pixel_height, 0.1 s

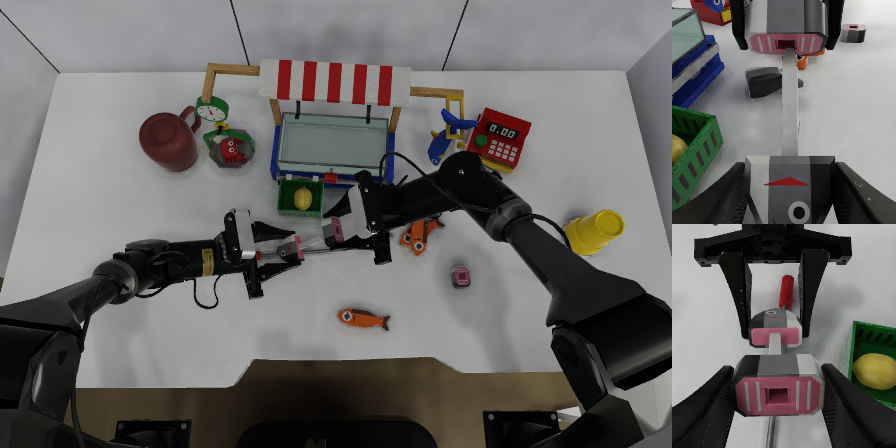R 0 651 201, -80 59 -14, -20 -4 98, 46. L -76 705 185, 88 42 20, 21 3 -98, 46. Camera 757, 0 95 31, 100 0 0

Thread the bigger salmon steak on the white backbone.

R342228114499499500494 L290250054500500499489
